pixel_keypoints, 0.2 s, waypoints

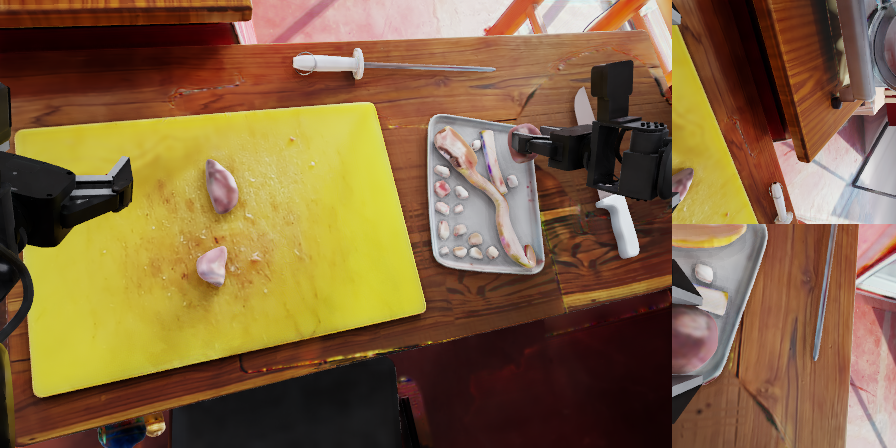R 336 -149 814, -36 -31 88, 93 -23 30, 53. L -263 -79 476, 3 -60 80, 95 26 16, 107. Camera 705, 24 -26 -93

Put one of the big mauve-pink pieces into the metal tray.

R740397531669384528700374525
